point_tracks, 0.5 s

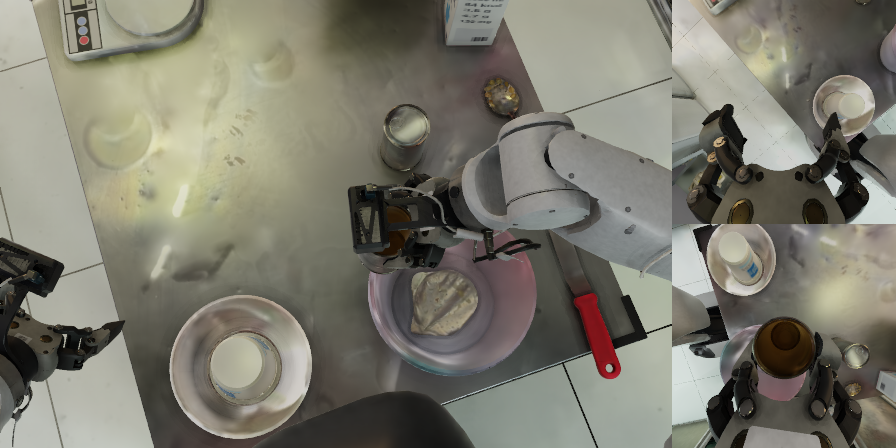R 61 13 976, -57 26 78, -10 -96 25, 70. L -305 94 939, 23 -41 88, 93 36 -8, 112. Camera 1159, 0 -26 -97
0: (455.7, 206.6, 0.883)
1: (391.4, 271.2, 0.965)
2: (383.0, 198.7, 0.988)
10: (11.5, 362.8, 0.833)
11: (124.0, 325.9, 0.934)
12: (20.6, 284.3, 0.944)

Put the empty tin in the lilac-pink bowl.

0: (509.8, 235.2, 0.890)
1: (440.3, 282.9, 0.975)
2: (433.4, 242.9, 0.988)
10: (-25.9, 357.5, 0.816)
11: (90.2, 308.1, 0.914)
12: (-19.4, 275.9, 0.923)
